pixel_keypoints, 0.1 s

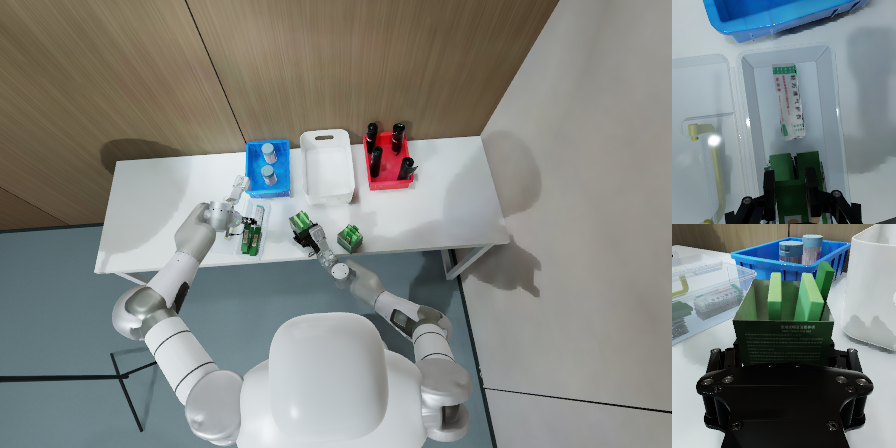R -121 20 1333, -55 -62 55, 82 -54 21, 66. L -326 -11 1289, 8 5 100, 99 15 -8, 24. Camera 1286, -1 -39 -92

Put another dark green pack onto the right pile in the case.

R485539500460516501477500499 L402490515417498513409496512
